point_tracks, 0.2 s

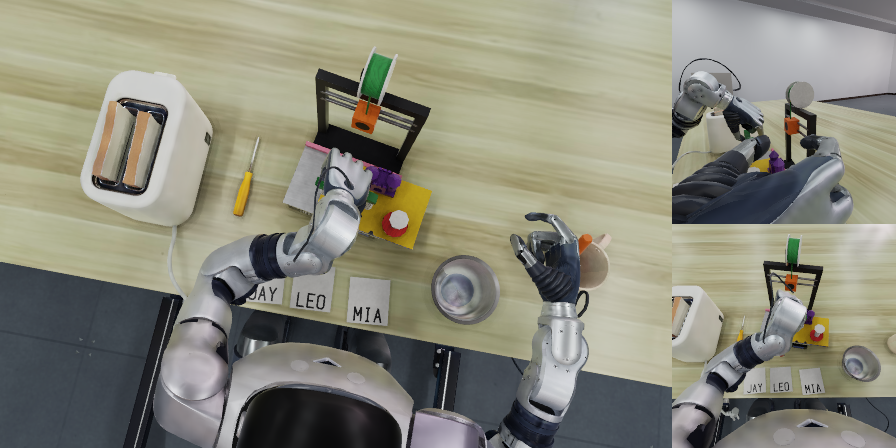R 250 7 579, -76 -64 -6, 63 -76 17, 27, tips -4 76 134, -2 117 133, -11 81 86, -26 81 86, -39 85 77. L 12 -50 684, -16 19 97, 42 -87 24, 14, tips 4 82 131, 2 111 132, 12 82 88, 27 82 88, 40 86 80. Camera 819, 2 -17 -98
0: (587.8, 286.2, 0.586)
1: (512.7, 242.8, 0.575)
2: (532.4, 216.0, 0.583)
3: (-0.004, 0.076, 0.134)
4: (-0.002, 0.117, 0.133)
5: (-0.011, 0.081, 0.086)
6: (-0.026, 0.081, 0.086)
7: (-0.039, 0.085, 0.077)
10: (359.5, 168.7, 0.567)
11: (348.2, 183.4, 0.688)
12: (339.3, 201.7, 0.680)
13: (0.004, 0.082, 0.131)
14: (0.002, 0.111, 0.132)
15: (0.012, 0.082, 0.088)
16: (0.027, 0.082, 0.088)
17: (0.040, 0.086, 0.080)

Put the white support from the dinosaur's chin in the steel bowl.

0: (565.7, 269.7, 0.583)
1: (486.9, 236.5, 0.565)
2: (505.3, 204.3, 0.574)
4: (-0.002, 0.116, 0.133)
10: (359.5, 168.7, 0.567)
11: (346.4, 187.1, 0.686)
12: (341.1, 197.9, 0.681)
